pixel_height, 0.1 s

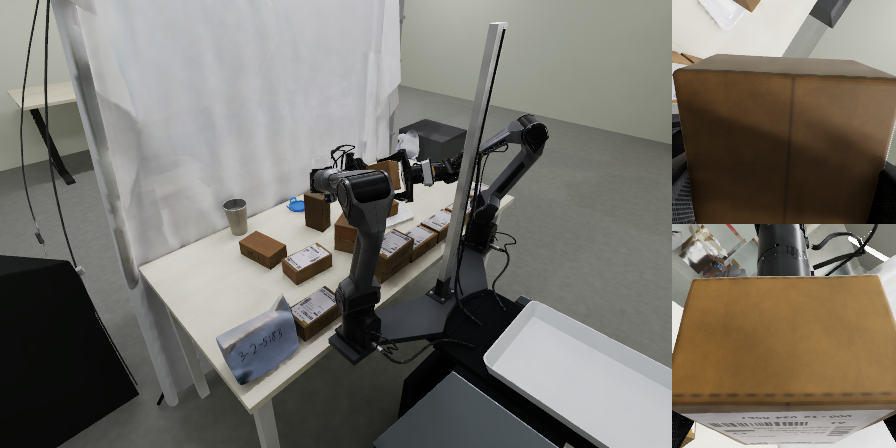R 146 501 982, -95 -3 -30, -15 -80 59, 99. L 93 513 986, 61 37 70, -16 -80 57, 78. Camera 815, 0 56 83, 100 0 0

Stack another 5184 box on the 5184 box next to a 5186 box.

R384178315501500500471 L367181302500500500490
